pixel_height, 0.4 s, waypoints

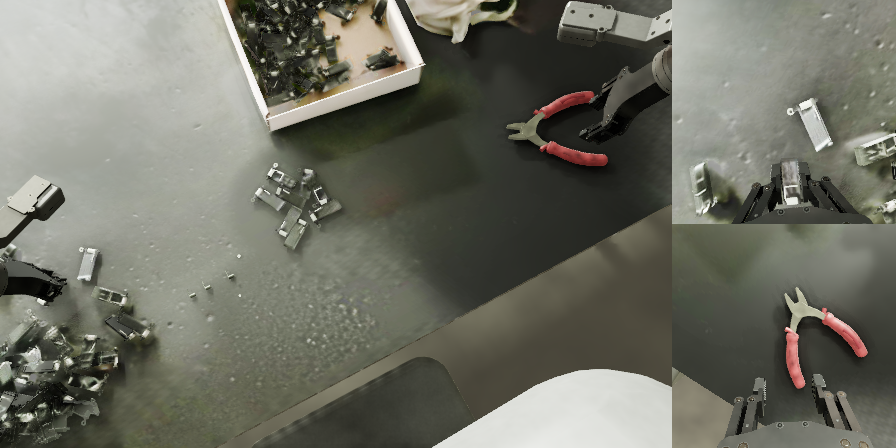R 342 747 405, -23 97 10, 38 -1 92, 44. L -399 866 216, 12 96 24, 88 1 -47, 16. Camera 885, 0 95 33, 100 0 0

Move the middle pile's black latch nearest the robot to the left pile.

R594118138500500500501 L054278017500500500514
